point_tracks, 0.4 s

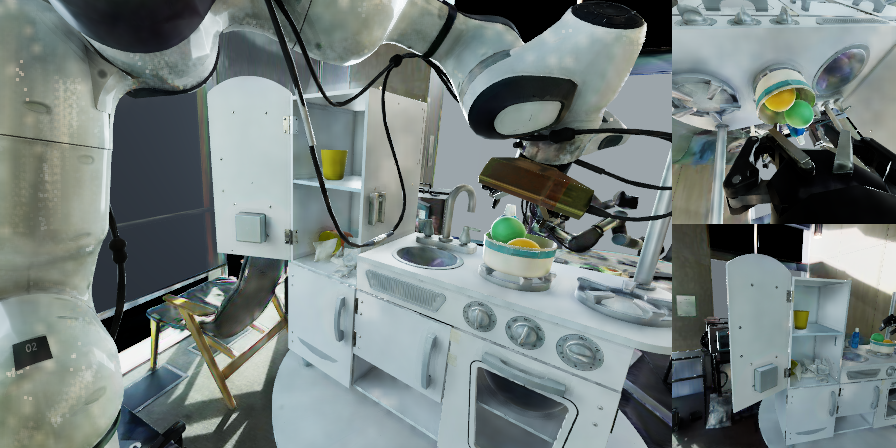R 346 -18 590, 19 58 79, -75 -44 50, 82. Camera 699, 3 -97 -24
0: (537.9, 169.4, 0.495)
1: (546.7, 226.4, 0.564)
2: (490.8, 203.7, 0.616)

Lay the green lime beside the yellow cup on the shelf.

0: (544.4, 174.2, 0.497)
1: (542.6, 228.2, 0.577)
2: (490.6, 207.9, 0.613)
